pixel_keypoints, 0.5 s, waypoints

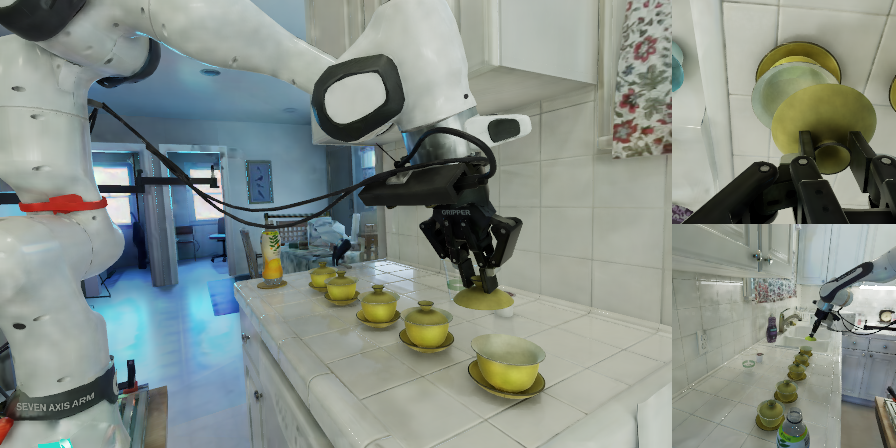R 191 75 434, 33 91 23, -52 -3 86, 28. Camera 280, -5 -99 -9

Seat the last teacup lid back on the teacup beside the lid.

R650498516674623542660618487
